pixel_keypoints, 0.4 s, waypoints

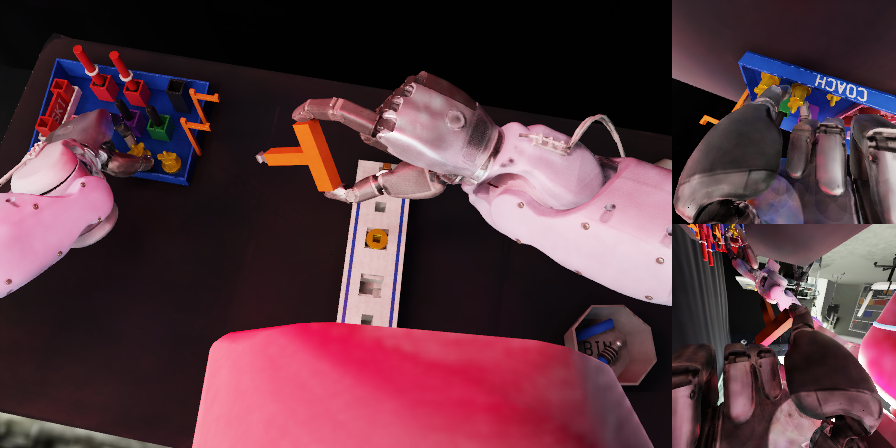R -9 -74 570, -85 4 52, 32 83 46, 73, tips -61 -48 201, -61 -137 202, -28 -75 101, -8 -76 93, 11 -84 84. L -301 -110 850, 25 12 96, -68 -68 26, 23, tips -47 79 194, -45 109 193, -28 79 96, -7 80 91, 13 87 82. Camera 790, 0 -34 -94

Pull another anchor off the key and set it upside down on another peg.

R601372500483360518499425483t500500500i500500500 L232327423280347437303386432t499497501i499503501r500500500
